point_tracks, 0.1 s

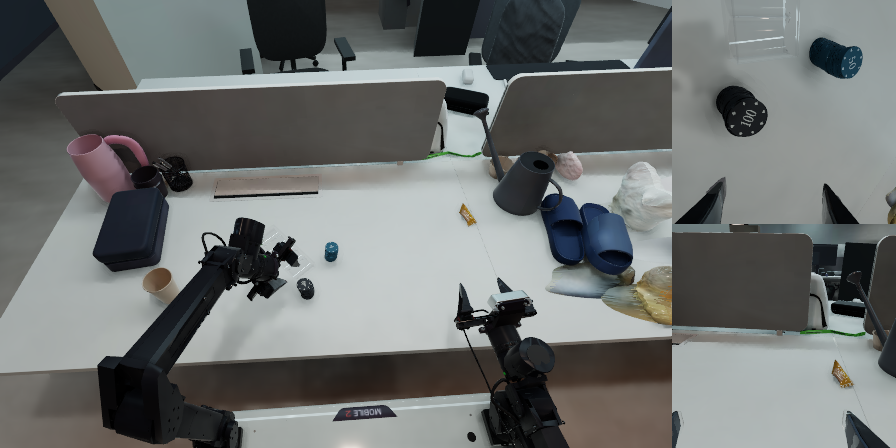R 329 141 771, -15 -80 58, 99 -13 6, 88. L -114 119 838, 43 22 88, 60 -80 -10, 53. Camera 883, -2 -62 -78
0: (504.5, 339.2, 0.700)
1: (458.4, 289.9, 0.767)
2: (504.2, 282.9, 0.774)
10: (259.0, 267.4, 0.732)
11: (298.5, 260.8, 0.834)
12: (281.0, 284.1, 0.841)

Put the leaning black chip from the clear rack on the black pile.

10: (257.1, 267.6, 0.725)
11: (297.3, 261.1, 0.826)
12: (279.3, 284.9, 0.833)
